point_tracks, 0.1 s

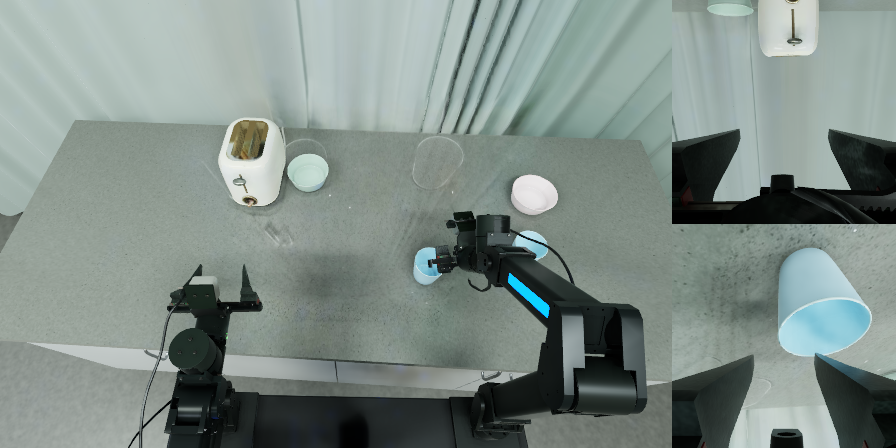R 271 77 878, -17 3 99, -98 9 -17, 46. L -224 92 727, -1 -82 57, -100 1 -1, 83. Camera 923, -2 -49 -87
0: (477.0, 259.8, 0.760)
1: (462.5, 255.0, 0.884)
2: (436.7, 258.0, 0.873)
10: (211.5, 330.8, 0.659)
11: (196.2, 271.0, 0.727)
12: (248.6, 270.5, 0.728)

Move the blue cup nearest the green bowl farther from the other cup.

0: (473.8, 261.9, 0.776)
1: (459.6, 257.1, 0.900)
2: (434.4, 260.0, 0.888)
10: (211.5, 330.8, 0.659)
11: (196.2, 271.0, 0.727)
12: (248.7, 270.5, 0.728)
